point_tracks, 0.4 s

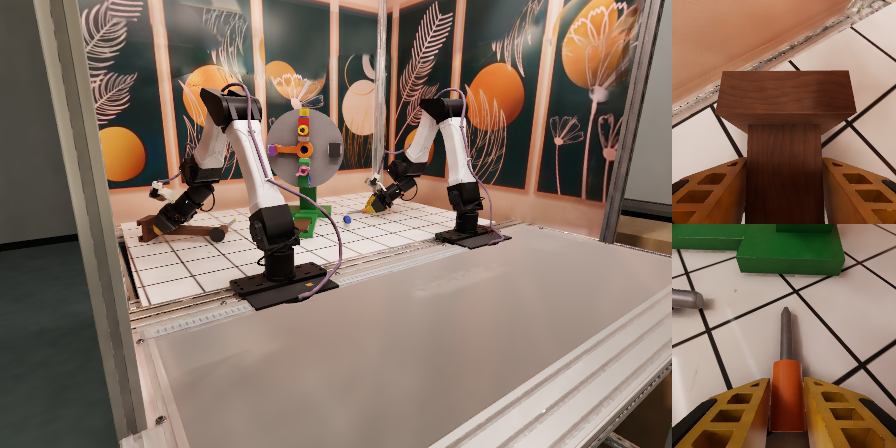R 120 -54 1375, -82 57 11, -6 -27 96, 21. L -502 13 1070, -73 65 20, 4 -26 97, 44. Camera 328, 0 -96 -26
0: (394.9, 190.9, 1.362)
1: (368.9, 210.8, 1.356)
2: (367.3, 208.2, 1.395)
10: (190.2, 201.2, 1.046)
11: (168.5, 225.6, 1.101)
12: (157.6, 231.6, 1.039)

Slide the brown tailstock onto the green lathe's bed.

0: (394.9, 190.9, 1.362)
1: (368.6, 210.4, 1.362)
2: (367.6, 208.6, 1.389)
10: (182.2, 184.3, 1.031)
11: (170.4, 218.0, 1.086)
12: (161.4, 222.6, 1.034)
